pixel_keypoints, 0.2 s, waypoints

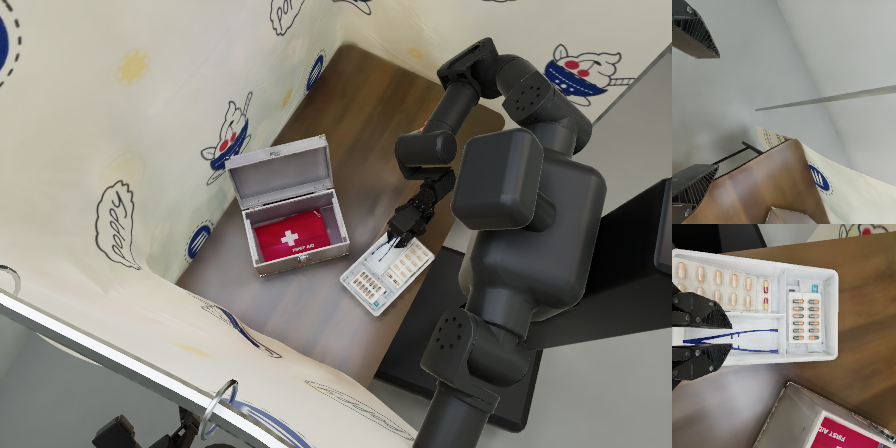R 157 41 1274, -29 55 79, -70 -68 22, 18. L -333 373 874, -36 -12 92, 78 -58 23, 108. Camera 1292, 0 -32 -95

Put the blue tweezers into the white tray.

R576490515561530515556523512
